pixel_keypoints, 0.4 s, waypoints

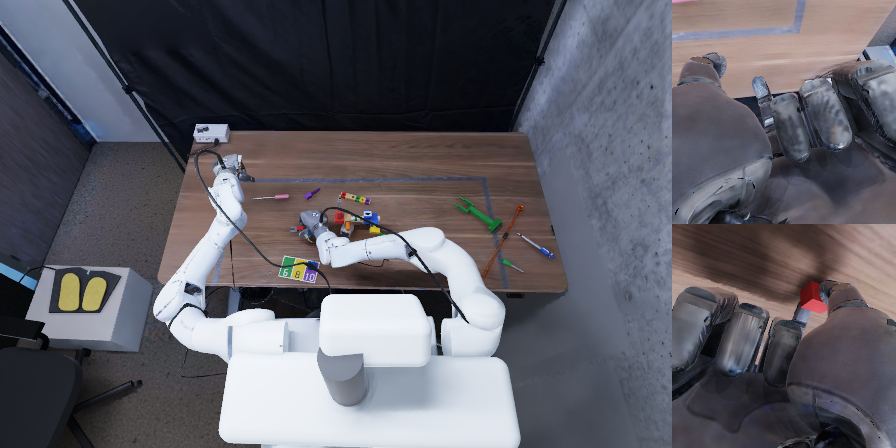R -137 19 1477, -33 36 87, -15 89 -42, 14, tips -47 -154 236, -46 -175 236, -25 -147 137, -3 -149 133, 15 -155 126. L -313 -169 1356, 11 36 93, -68 -66 34, 30, tips -73 146 227, -72 185 227, -35 153 129, -16 156 127, 5 164 120. Camera 1321, -2 -48 -88

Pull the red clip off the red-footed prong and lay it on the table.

R473491505466504502464511506t500500500i500500500 L400403500407421501417436499i500500500r500500500
